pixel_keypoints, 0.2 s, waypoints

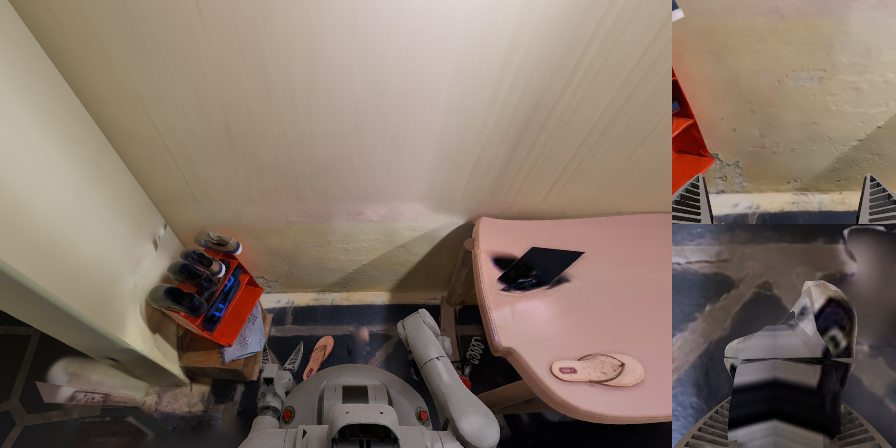R 385 628 1439, -3 49 87, 100 2 3, 69. L -187 434 1100, 3 -47 88, 100 -1 -4, 118. Camera 1655, -3 -66 -75

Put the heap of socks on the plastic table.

R590691490573694492589699489
